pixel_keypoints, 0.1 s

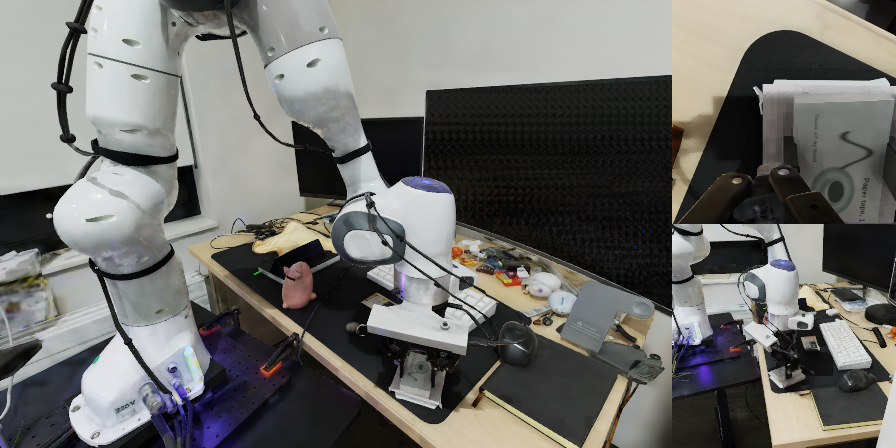R 145 265 594, 5 94 35, -91 -10 39, 49. Camera 488, -4 -94 -35

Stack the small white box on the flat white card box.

R585639500592729512573721489
